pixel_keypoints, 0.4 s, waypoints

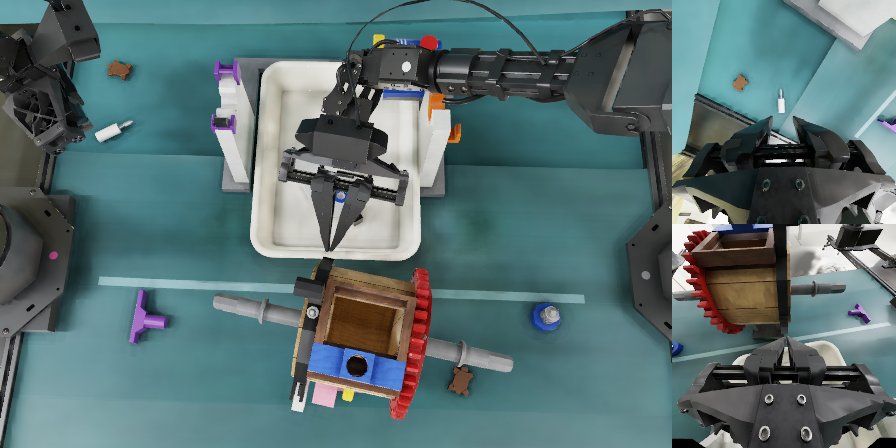R -6 18 725, -18 96 21, -98 -20 8, 0. L -338 -148 786, 25 15 96, 46 85 -25, 33. Camera 785, -1 -30 -95

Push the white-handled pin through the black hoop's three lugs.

R513401513501546511486541510 L183297529257374523242324525
